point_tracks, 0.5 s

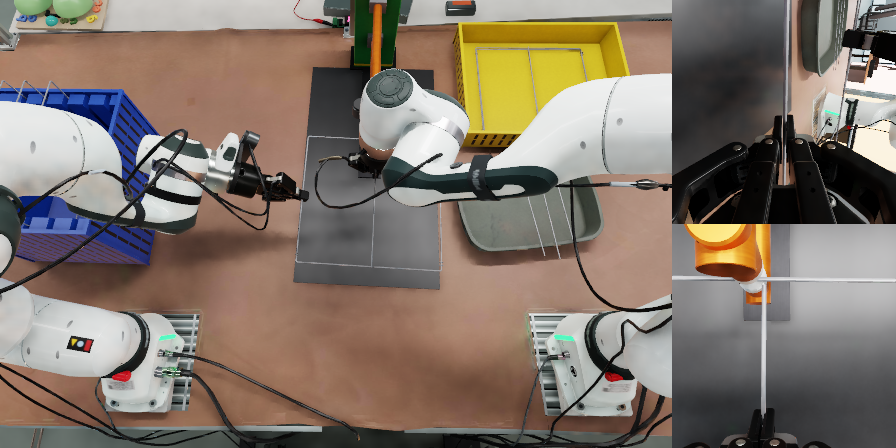R 93 -120 943, 4 23 97, 100 6 -5, 4. L -78 -66 948, 89 23 40, 45 -25 -86, 6. Camera 1041, -3 -33 -94
0: (378.9, 152.3, 0.827)
1: (370.5, 172.8, 0.944)
2: (380.7, 173.3, 0.943)
10: (253.6, 182.3, 0.900)
11: (305.0, 194.2, 0.937)
12: (300.8, 197.6, 0.960)

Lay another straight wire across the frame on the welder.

0: (376.5, 151.8, 0.836)
1: (368.5, 172.1, 0.953)
2: (376.9, 172.6, 0.953)
10: (253.6, 182.3, 0.900)
11: (304.6, 194.6, 0.940)
12: (301.4, 197.2, 0.957)
